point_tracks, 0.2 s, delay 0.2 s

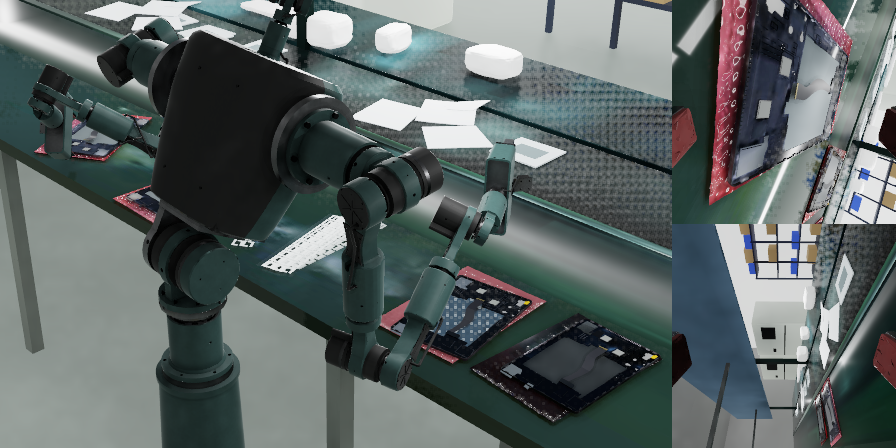R 332 -113 2126, 28 -45 85, 0 88 47, 86. L -648 -218 2673, 1 15 99, 1 -99 15, 86. Base. Head 52 52. Camera 1126, 0 -88 -47
0: (497.8, 192.3, 2.024)
1: (509.1, 140.9, 2.101)
2: (505.3, 190.4, 2.151)
10: (57.9, 122.9, 2.554)
11: (71.4, 113.6, 2.681)
12: (69.6, 155.8, 2.665)
base: (0.000, 0.000, 0.000)
head: (0.908, 0.901)

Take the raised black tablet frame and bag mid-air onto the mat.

0: (497.9, 192.4, 2.024)
1: (509.2, 141.1, 2.101)
2: (505.3, 190.3, 2.150)
10: (49.8, 105.8, 2.489)
11: (63.6, 96.6, 2.616)
12: (61.5, 140.1, 2.600)
